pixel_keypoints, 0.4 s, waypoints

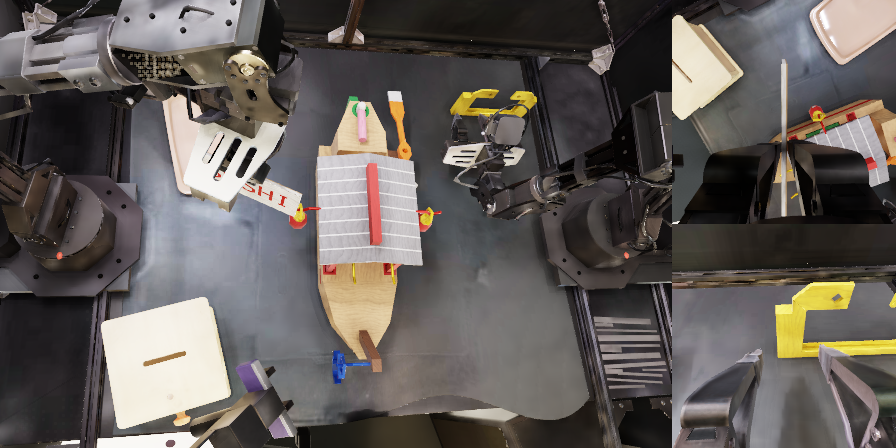R 264 -208 984, -10 -84 54, 98 0 18, 44. L -90 -53 527, -19 30 93, 36 -86 35, 3. Camera 861, 18 -31 -93

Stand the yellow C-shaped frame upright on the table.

R664391409634313415669321417 L420341499419414498412436501
